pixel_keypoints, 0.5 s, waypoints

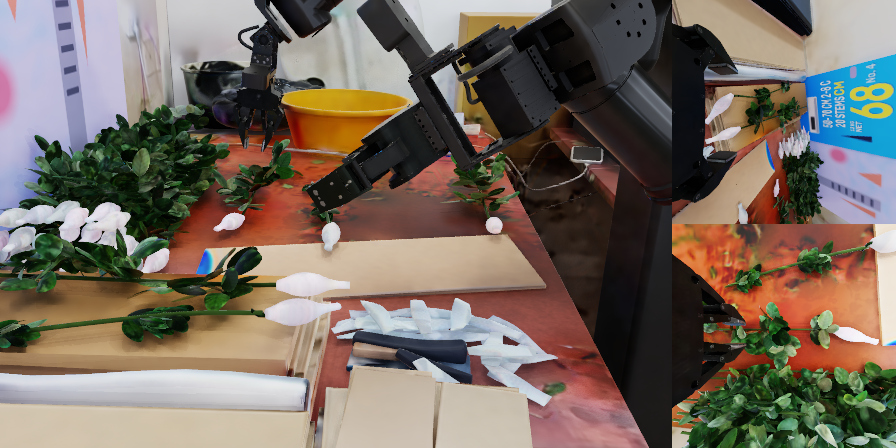R -168 -167 1430, -14 93 35, -99 -15 -1, 29. L -15 -34 706, -79 44 43, 30 -33 90, 107. Camera 452, 0 -94 -34

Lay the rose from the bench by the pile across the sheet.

R427361515433447514407441514
